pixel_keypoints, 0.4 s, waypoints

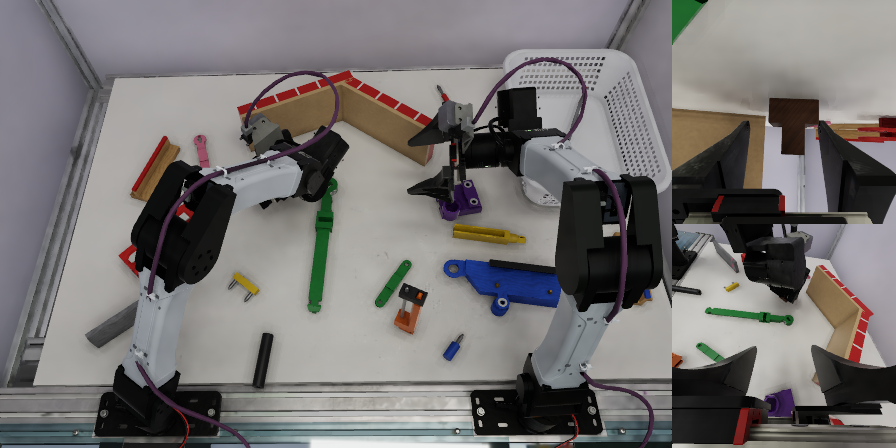R 134 -103 962, -97 3 25, 5 -94 34, 88. L -136 -93 1090, -59 -28 76, -70 64 -30, 70. Camera 929, -3 -50 -87

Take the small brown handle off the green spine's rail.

R647406500576455500576372500 L461460508411461505447418510
